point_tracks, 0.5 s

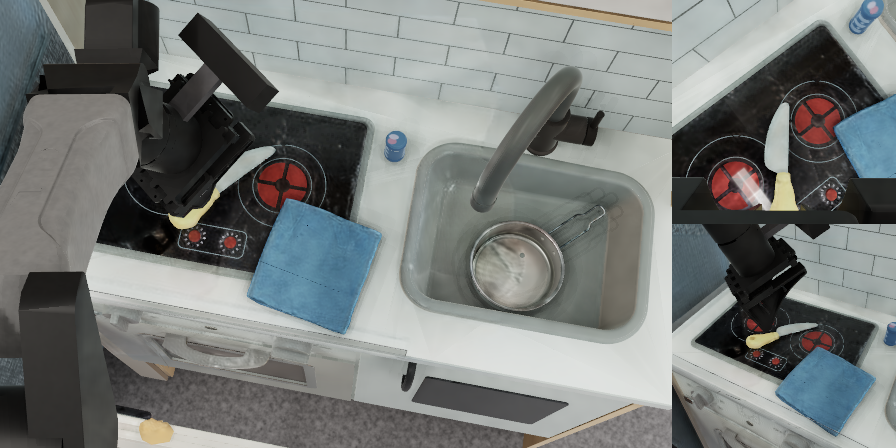R -143 -34 847, 31 7 95, 66 70 -27, 33. Camera 905, 0 -33 -95
0: (120.7, 174.0, 0.733)
1: (171.8, 170.1, 0.854)
2: (205.5, 208.1, 0.840)

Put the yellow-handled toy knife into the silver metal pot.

0: (134.9, 182.3, 0.757)
1: (182.6, 176.2, 0.877)
2: (215.3, 212.9, 0.864)
